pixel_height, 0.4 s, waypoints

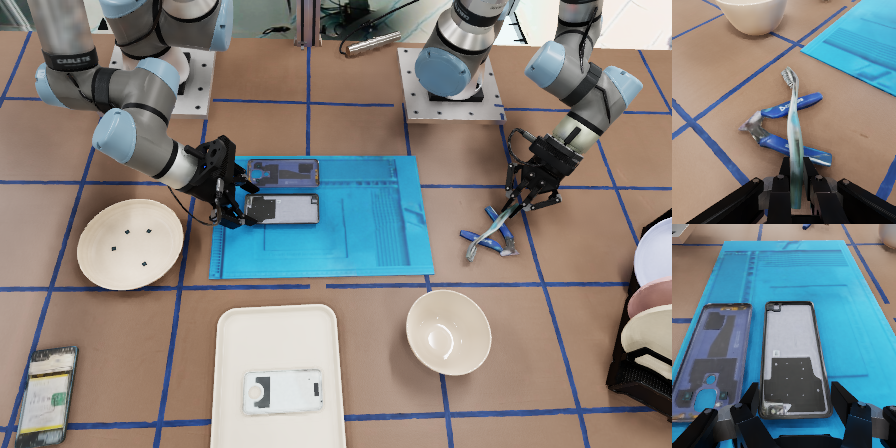R -118 790 465, 65 76 2, 4 0 -100, 73. L 430 789 475, -45 77 -45, -68 3 73, 15. Camera 814, 6 88 48, 100 -7 0

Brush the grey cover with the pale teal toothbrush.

R255208017500500500465 L513206044500500500517
